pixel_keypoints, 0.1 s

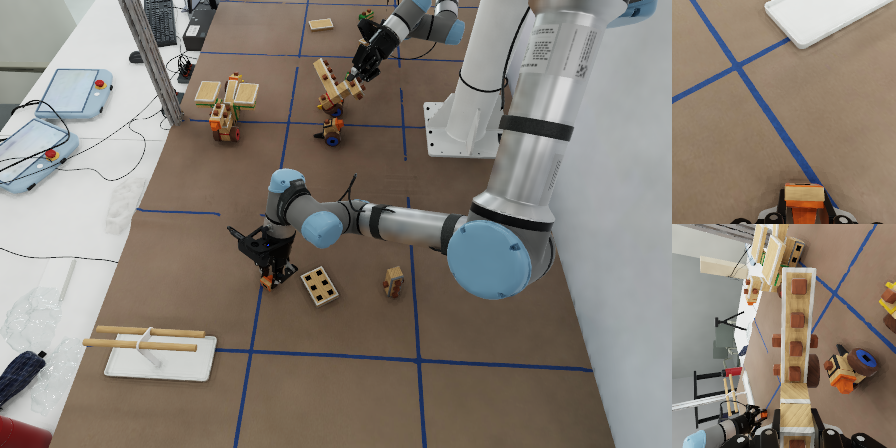R 51 -434 1288, -65 76 7, 39 25 89, 32. L -173 147 1103, -23 78 58, -79 -50 35, 31. Camera 1007, 0 -58 -82

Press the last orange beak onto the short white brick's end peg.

R542240500516284511518290489 L441524480431573477436580487
